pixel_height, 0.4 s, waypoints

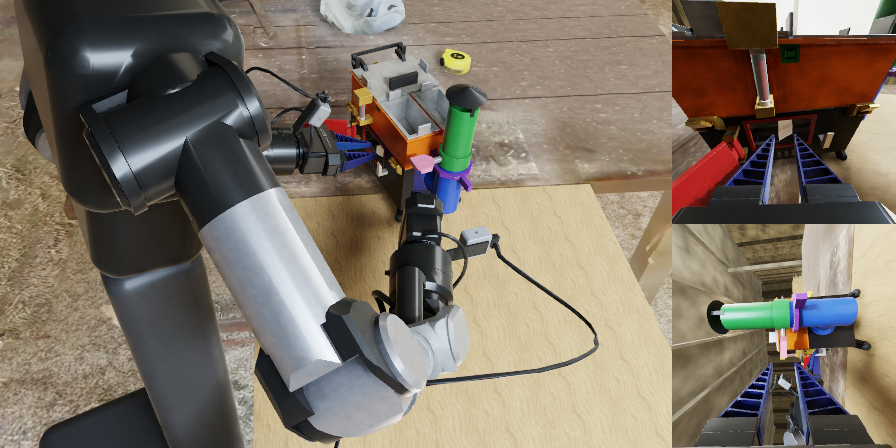R 130 717 771, 13 -4 99, -4 100 5, 33. L 64 808 963, 95 15 28, 29 -1 -96, 30. Camera 895, 0 73 69, 100 0 0

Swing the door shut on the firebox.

R417183178500500500499 L344134116500501500470
